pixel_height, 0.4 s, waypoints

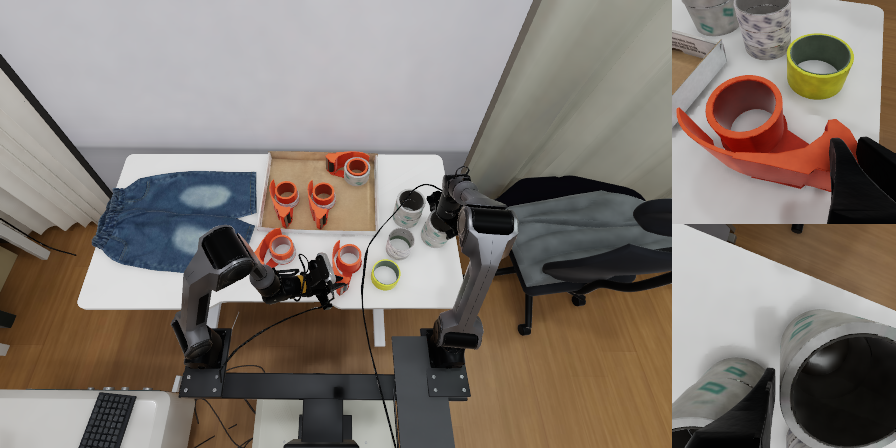R 345 966 533, 11 99 4, 34 0 -94, 99. L 18 974 337, 77 57 27, 34 0 -94, 12. Camera 1061, 1 88 48, 100 -1 0

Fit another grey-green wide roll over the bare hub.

R442223095500500500497 L339282088499500504500
